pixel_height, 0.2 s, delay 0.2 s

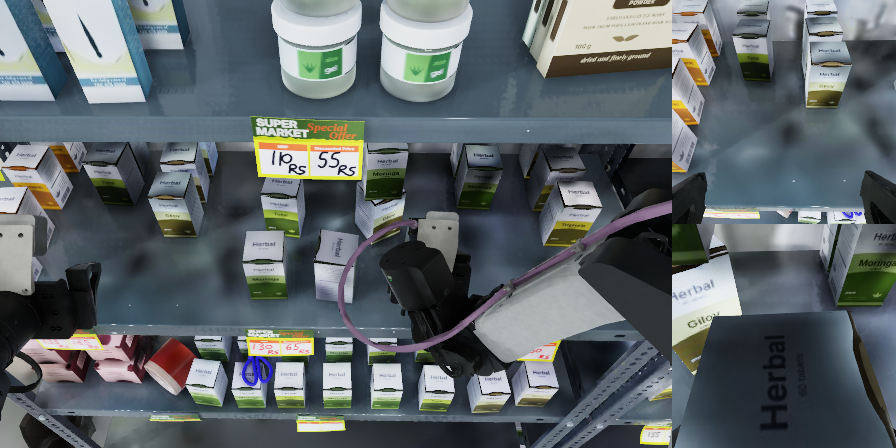R 132 611 445, 9 43 90, 100 -3 -9, 56. L -324 494 333, 0 47 88, 100 0 0, 77. Camera 672, 0 77 63, 100 0 0

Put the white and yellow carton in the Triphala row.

R424239093501497503489 L061273180500501499501
